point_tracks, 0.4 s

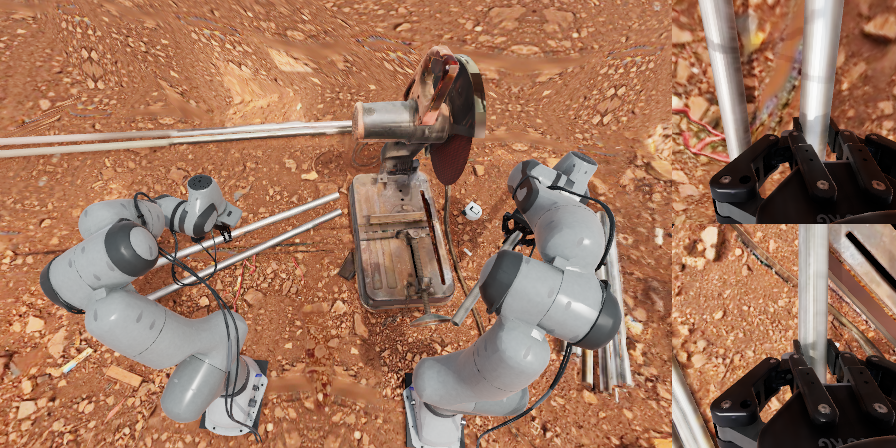R 553 61 1157, -20 66 72, -76 -57 31, 28. L -397 46 1348, -2 49 87, -43 -79 44, 28. Camera 1249, 2 -48 -87
0: (532.4, 217.8, 1.071)
1: (517.0, 247.8, 1.150)
2: (503.2, 238.9, 1.165)
10: (220.3, 220.4, 1.243)
11: (226.7, 231.3, 1.359)
12: (230.6, 241.9, 1.337)

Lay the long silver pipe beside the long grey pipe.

0: (517.8, 222.2, 1.046)
1: (496.9, 248.8, 1.131)
2: (491.7, 244.4, 1.139)
10: (222.6, 226.0, 1.244)
11: (229.9, 239.6, 1.353)
12: (231.7, 244.0, 1.344)
